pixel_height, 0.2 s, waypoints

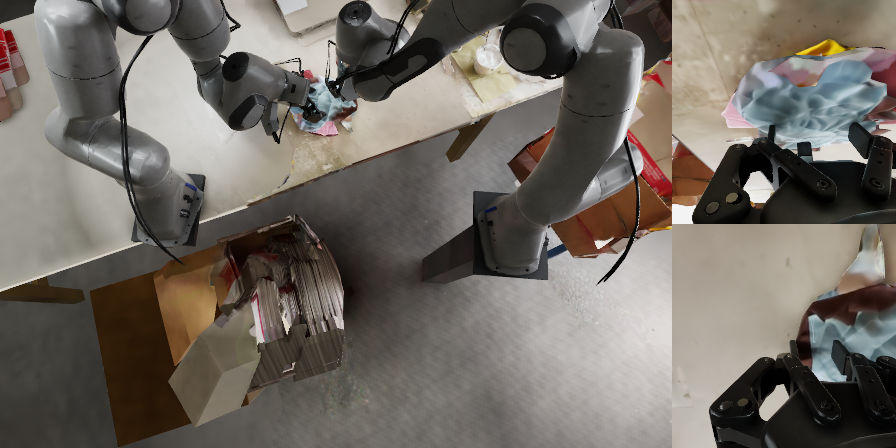R 44 1129 644, 0 100 0, -92 0 -38, 42. L -49 1114 607, 50 84 20, -37 0 93, 80. Camera 1147, 0 98 22, 100 0 0

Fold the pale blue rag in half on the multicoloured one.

R350095016499500500459 L318104034500501500499
